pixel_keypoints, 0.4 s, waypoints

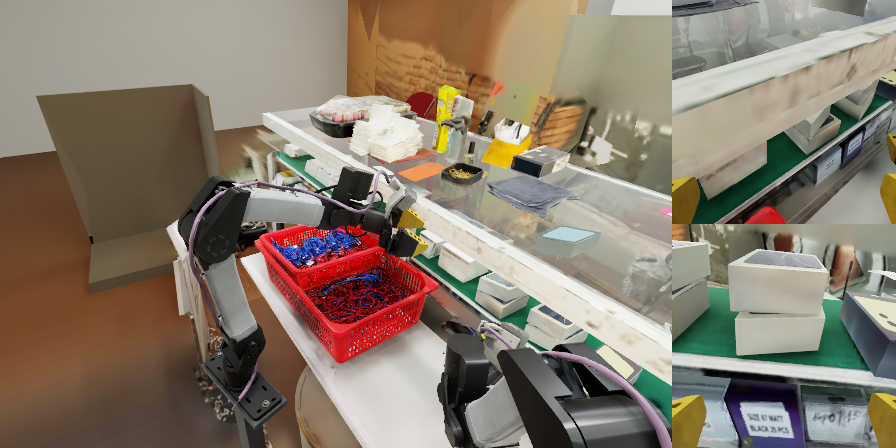R 346 250 702, 85 -19 49, 52 31 -79, 85. L 188 23 833, 96 28 2, -12 47 -87, 93. Camera 579, 0 -87 -49

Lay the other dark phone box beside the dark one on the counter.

R694808369698720397765788391 L532493500586536496582496503
